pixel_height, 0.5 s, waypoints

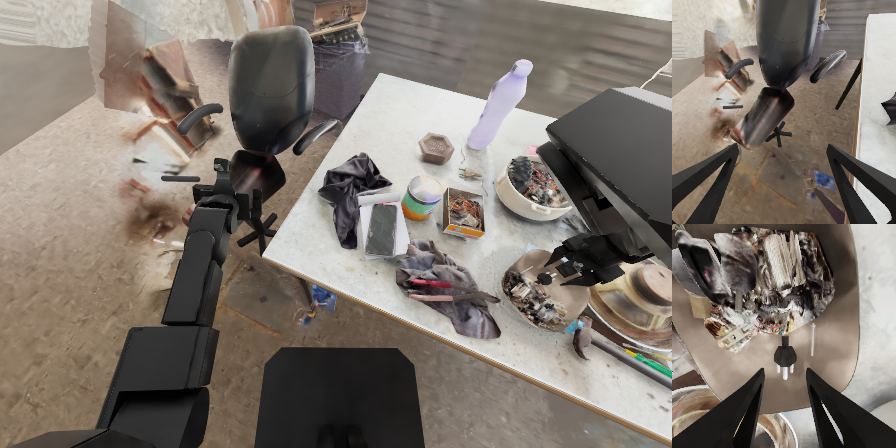R 528 569 200, -15 99 -7, -37 1 93, 46. L -248 510 390, -9 52 85, 99 15 2, 99. Base. Camera 615, 1 86 50, 100 -1 0

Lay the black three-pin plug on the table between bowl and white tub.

R547274022503502502500 L236192104 B500500500
